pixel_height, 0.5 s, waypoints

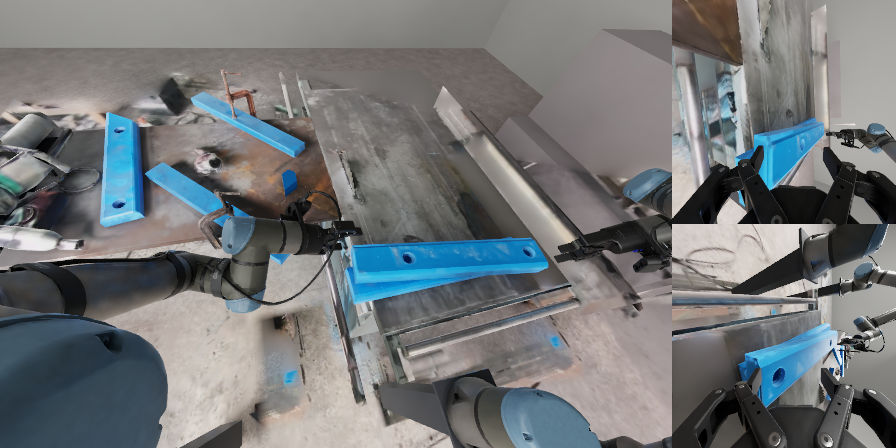R 700 567 299, -77 63 -9, -63 -78 -5, 88. L 95 567 320, 83 47 29, 48 -88 5, 88. Camera 705, 8 84 54, 100 -9 0

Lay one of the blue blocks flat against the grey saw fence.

R558257135501500502500 L353239137501501499500
